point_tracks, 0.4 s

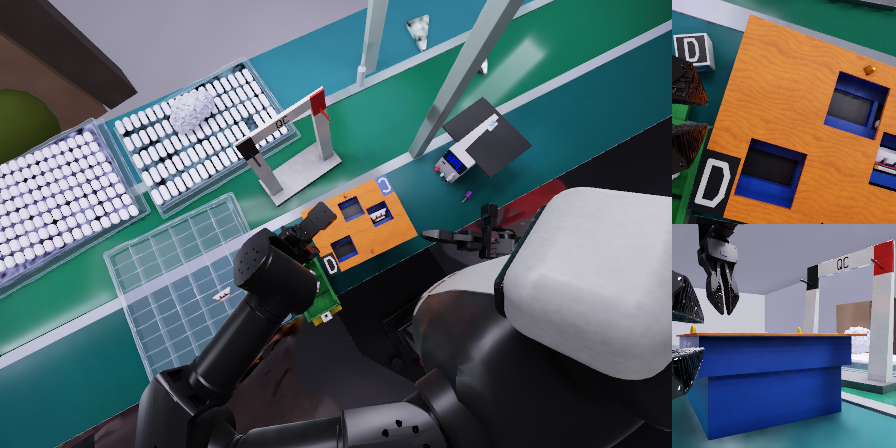R 275 32 823, -99 -15 3, 0 19 98, 20. L -70 60 755, 19 3 98, 67 73 -15, 13. Camera 927, 0 -19 -98
0: (463.4, 240.3, 0.819)
1: (426.7, 233.2, 0.803)
2: (422.6, 235.2, 0.842)
10: (297.6, 247.7, 0.637)
11: (315.2, 249.6, 0.752)
12: (307.6, 240.9, 0.757)

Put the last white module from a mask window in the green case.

0: (463.4, 240.3, 0.819)
1: (426.7, 233.2, 0.803)
2: (422.5, 235.2, 0.842)
10: (301.8, 244.3, 0.642)
11: (319.1, 246.4, 0.757)
12: (311.5, 237.8, 0.762)
